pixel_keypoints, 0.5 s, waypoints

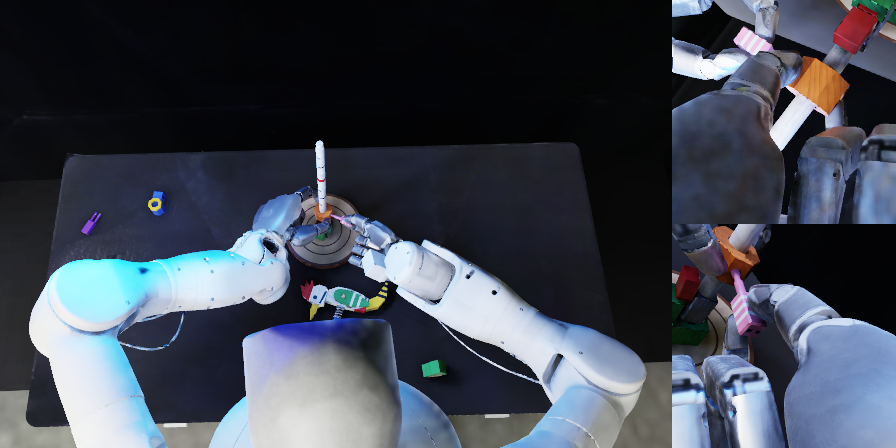R 23 -8 1199, -81 -53 26, 1 -45 -89, 10, tips -42 -85 197, -41 -103 197, -26 -75 100, -5 -78 94, 13 -85 83. L -27 -22 1206, 65 0 76, -41 -84 35, 31, tips -43 77 196, -45 118 198, -25 76 99, -4 79 94, 15 84 84. Camera 1231, -1 -36 -93

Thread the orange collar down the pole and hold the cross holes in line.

R556539501506495498506488505t500500500i500500500m500500500l500500500 L444483500485477495489489504t500500500i500500500
